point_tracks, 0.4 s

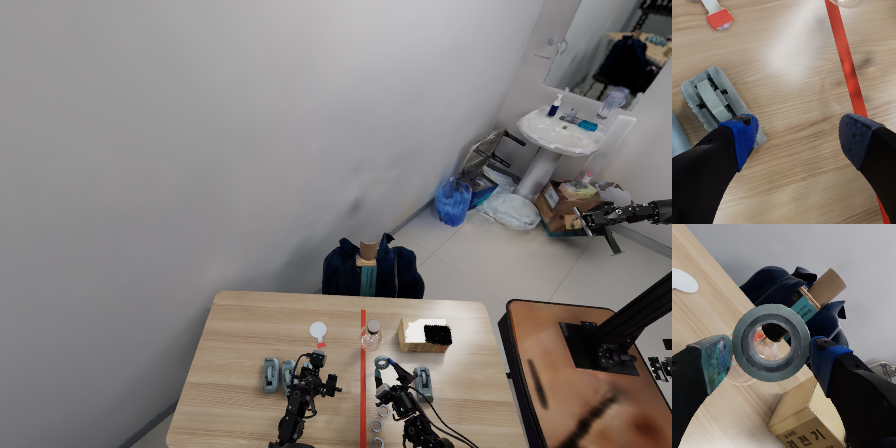R 151 455 1039, -39 -62 69, 68 -69 -24, 48. L -34 504 1080, 33 13 94, 93 11 -34, 52. Camera 1278, -1 -69 -73
0: (402.6, 402.3, 0.957)
1: (375.5, 371.3, 1.047)
2: (390.5, 359.0, 1.031)
10: (311.7, 386.6, 0.967)
11: (336.0, 377.3, 1.067)
12: (316.1, 371.6, 1.092)

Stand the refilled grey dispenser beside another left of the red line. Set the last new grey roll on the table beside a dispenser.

0: (399.2, 407.0, 0.965)
1: (373.7, 372.8, 1.037)
2: (378.6, 368.3, 1.029)
10: (310.0, 391.6, 0.951)
11: (339.2, 382.5, 1.038)
12: (323.9, 372.2, 1.070)
